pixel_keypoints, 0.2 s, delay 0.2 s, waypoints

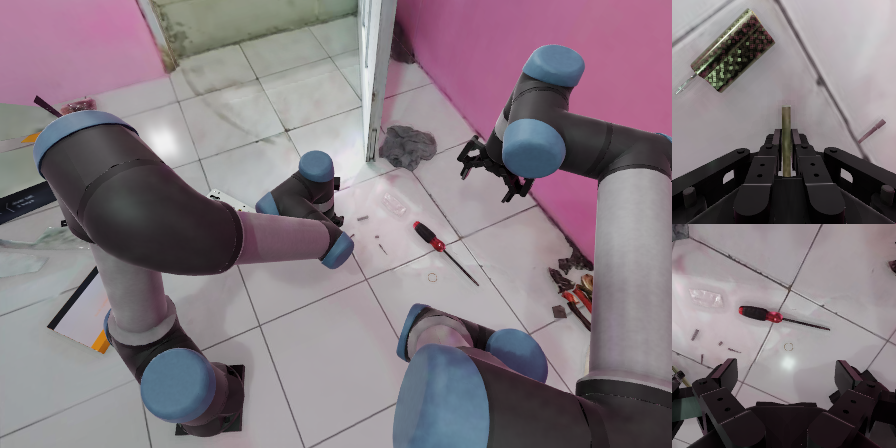R 309 -77 793, -2 52 85, 78 55 -32, 85. L -42 22 1072, 0 52 86, 99 10 -6, 8. Camera 956, 0 -51 -86

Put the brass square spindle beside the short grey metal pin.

L484477501497514500473510502
